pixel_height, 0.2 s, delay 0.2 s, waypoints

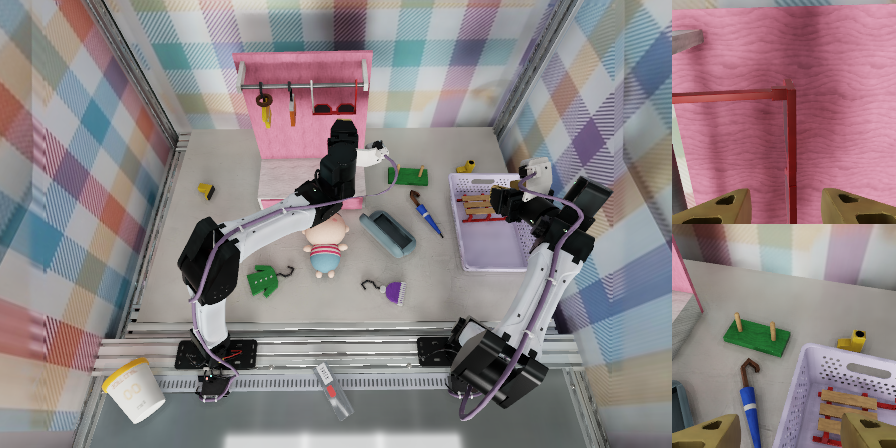R 371 644 459, -24 43 87, 96 0 27, 39. L 15 617 618, 4 1 100, -1 100 -1, 27. Camera 954, 0 87 50, 100 1 0

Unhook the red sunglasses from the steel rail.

R504188310500500500501 L345126336499501501499
